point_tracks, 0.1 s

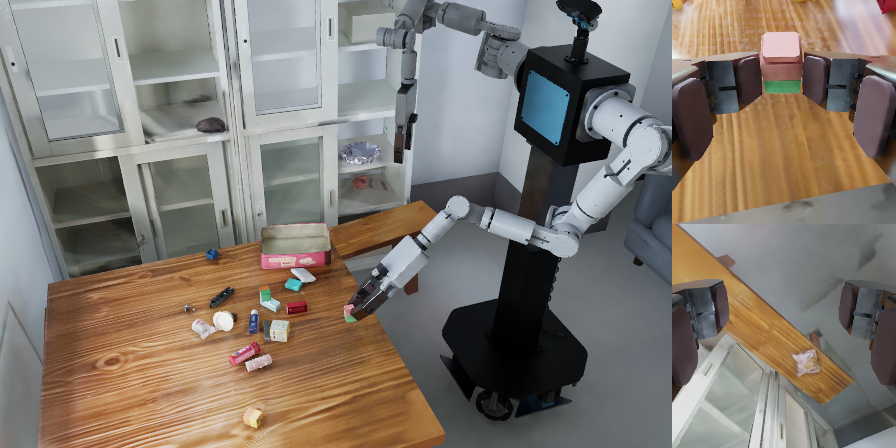R 260 -274 2415, 0 82 57, -38 53 -76, 101. L 52 266 1879, -69 71 10, -14 -27 95, 36. Base. Camera 1367, 0 -83 -56
0: (404.7, 125.4, 2.346)
1: (407.3, 146.8, 2.461)
2: (398.0, 160.5, 2.369)
10: (381.0, 284.0, 1.867)
11: (351.8, 308.2, 1.906)
12: (354.8, 315.7, 1.852)
base: (0.000, 0.000, 0.000)

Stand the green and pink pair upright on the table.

0: (404.7, 125.4, 2.347)
1: (407.3, 146.8, 2.461)
2: (398.0, 160.5, 2.369)
10: (379.2, 287.2, 1.889)
11: (348.3, 309.4, 1.924)
12: (354.3, 319.4, 1.878)
